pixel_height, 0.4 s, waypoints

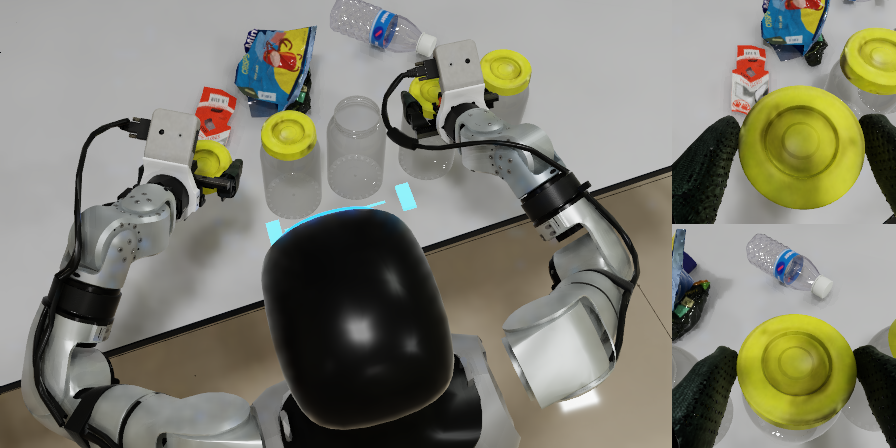R 128 823 702, -23 49 84, 97 0 26, 69. L -155 795 571, 18 56 81, 98 0 -22, 68. Camera 967, 0 85 52, 100 0 0

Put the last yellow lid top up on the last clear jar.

R435095141499499500493 L296146178495536500493
